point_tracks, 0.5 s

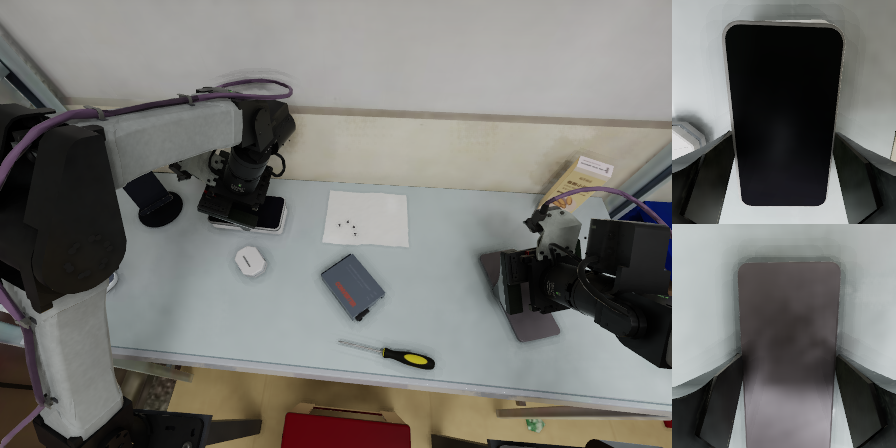R 327 111 558, -10 -10 99, 98 -17 8, 75. L -176 -31 634, -43 37 82, 14 -87 46, 78. Camera 560, -3 -52 -85
0: (576.1, 311.4, 0.439)
1: (493.6, 290.9, 0.554)
2: (543.1, 280.9, 0.562)
10: (263.7, 180.3, 0.536)
11: (255.8, 189.0, 0.657)
12: (242.8, 230.1, 0.612)

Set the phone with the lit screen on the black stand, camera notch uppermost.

0: (578.4, 311.3, 0.434)
1: (505.8, 289.2, 0.551)
2: (534.3, 283.7, 0.555)
10: (263.3, 179.0, 0.533)
11: (256.0, 186.3, 0.657)
12: (241.7, 231.2, 0.607)
